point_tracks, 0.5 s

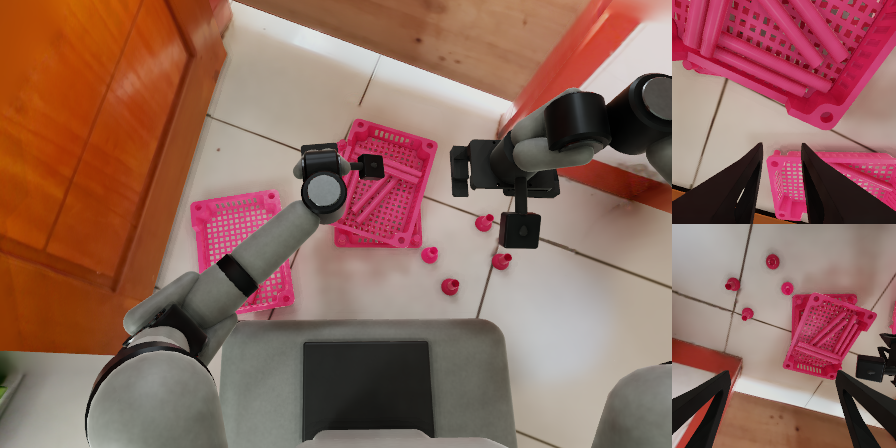R 219 -51 654, -3 28 96, -100 -1 -3, 89. L -27 -74 875, -1 20 98, 9 98 -19, 33. Camera 942, 1 -30 -95
0: (522.1, 153.1, 0.539)
1: (524.3, 189.6, 0.656)
2: (449.6, 188.4, 0.653)
10: (321.1, 165.8, 0.757)
11: (323.4, 199.0, 0.870)
12: (321.1, 172.8, 0.880)

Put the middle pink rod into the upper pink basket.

0: (522.1, 153.1, 0.539)
1: (524.2, 189.6, 0.656)
2: (449.6, 188.4, 0.653)
10: (281.2, 189.0, 0.750)
11: (291.4, 221.7, 0.860)
12: (282.2, 196.9, 0.872)
